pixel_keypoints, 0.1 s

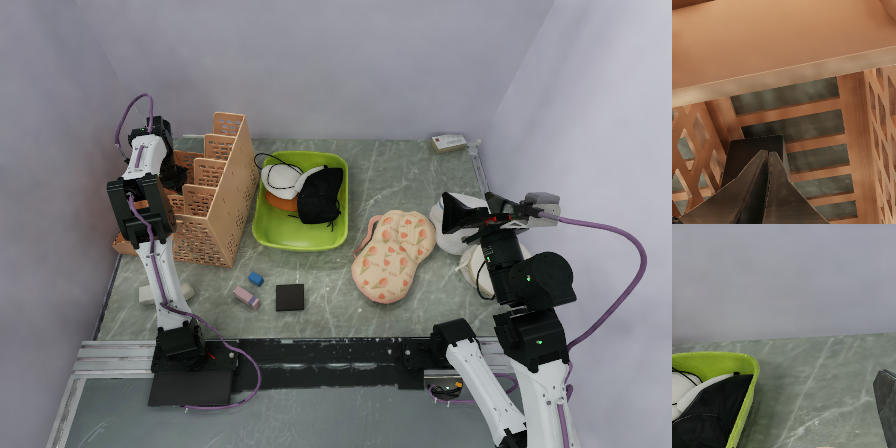R 244 -49 658, -15 -93 33, 95 -4 30, 90. L -473 -93 1099, -29 41 86, 32 -81 49, 0. Camera 957, 4 -52 -85

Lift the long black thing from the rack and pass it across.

R651555500606461499658459501 L347421505353449505349456506
